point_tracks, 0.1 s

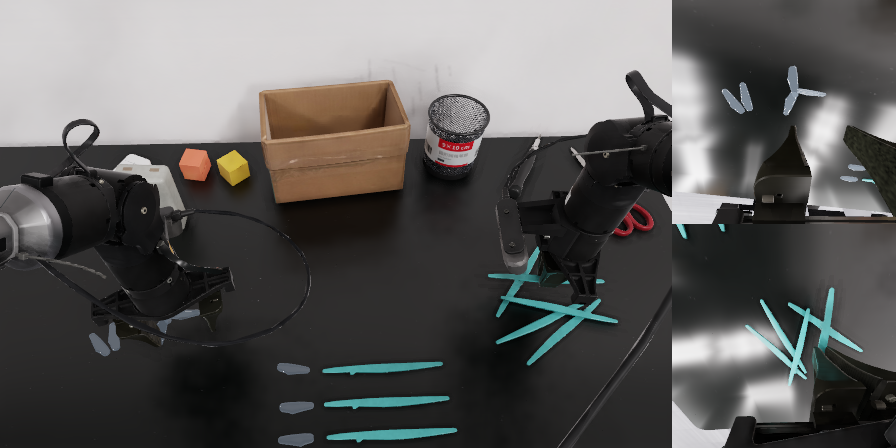R 266 65 639, 0 60 80, 6 -80 60, 6. L -178 119 596, 5 62 78, 96 -25 13, 60. Camera 593, -1 -61 -79
0: (586.2, 217.5, 0.543)
1: (550.8, 285.1, 0.632)
2: (546.9, 267.3, 0.647)
10: (148.6, 269.5, 0.502)
11: (217.3, 316.7, 0.601)
12: (149.0, 335.4, 0.591)

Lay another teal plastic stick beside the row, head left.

0: (584.5, 213.6, 0.537)
1: (549.1, 280.3, 0.627)
2: (545.1, 266.4, 0.639)
10: (132.9, 264.5, 0.501)
11: (203.0, 316.5, 0.598)
12: (133.6, 326.3, 0.593)
